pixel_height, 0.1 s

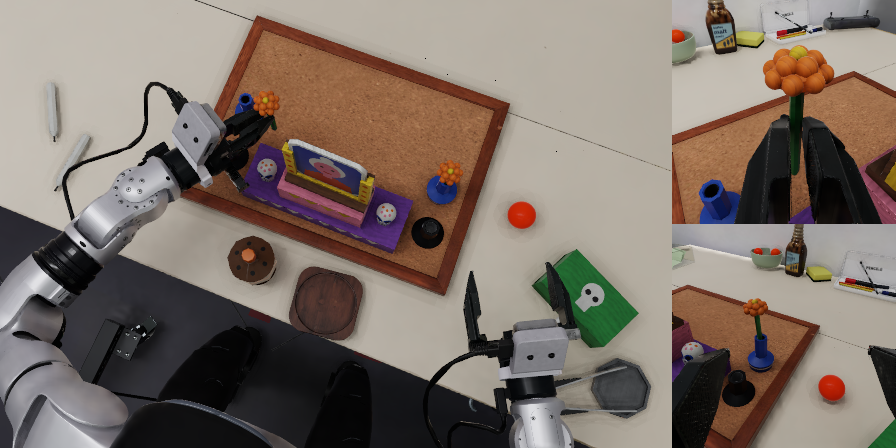R 195 684 95, -8 12 99, 99 -9 9, 81. L -88 710 297, 79 14 60, 61 -1 -79, 7. Camera 849, 0 97 22, 100 0 0

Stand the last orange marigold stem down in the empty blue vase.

R522284155494504505501 L263119134499499501497
